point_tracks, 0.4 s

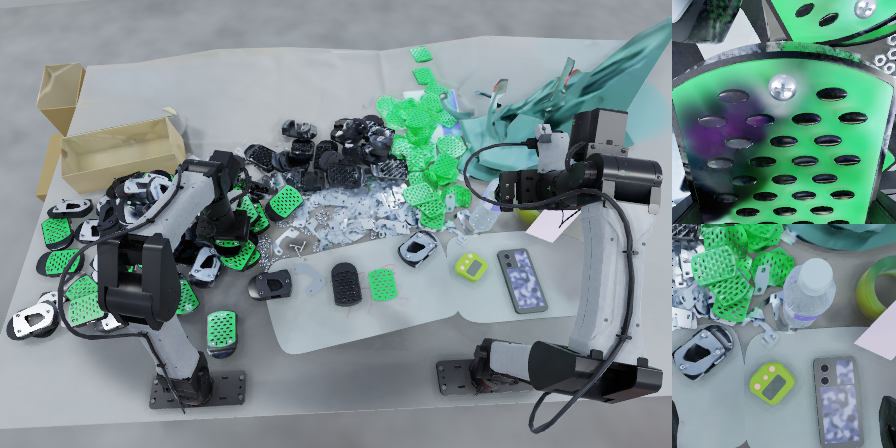R 349 -57 726, -2 -2 100, 100 -3 2, 98. L -253 41 936, -4 54 84, 100 2 4, 65. Camera 924, -1 -47 -88
0: (564.8, 188.0, 0.606)
1: (493.7, 193.9, 0.725)
2: (557.1, 191.9, 0.727)
10: (218.7, 213.0, 0.835)
11: (247.3, 241.7, 0.938)
12: (211.1, 240.9, 0.935)

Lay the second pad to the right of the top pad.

0: (564.8, 188.0, 0.606)
1: (493.7, 193.9, 0.725)
2: (557.1, 191.8, 0.727)
10: (214.0, 204.9, 0.805)
11: (241.2, 235.0, 0.908)
12: (209.8, 234.3, 0.906)
